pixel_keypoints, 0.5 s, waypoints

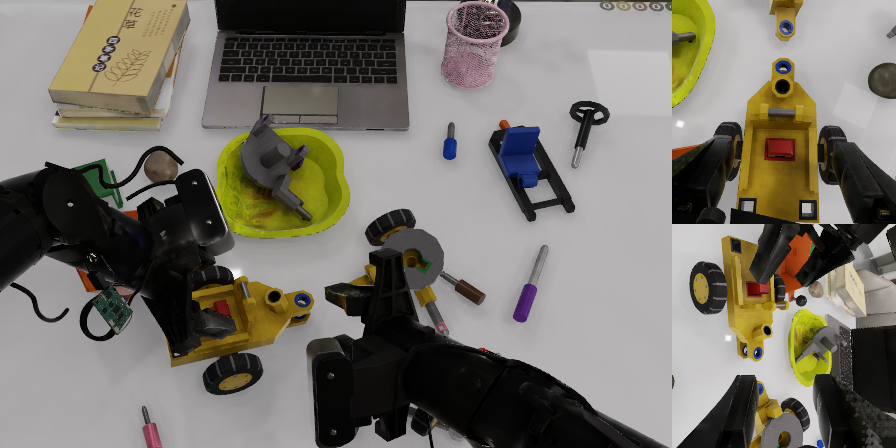R 6 88 616, -55 -19 82, -4 -96 -26, 35. L -126 68 688, 45 36 82, 34 78 -53, 63. Camera 726, 0 -56 -83

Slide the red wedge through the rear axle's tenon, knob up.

R621640461567648488546574499 L293541501385651502366553499
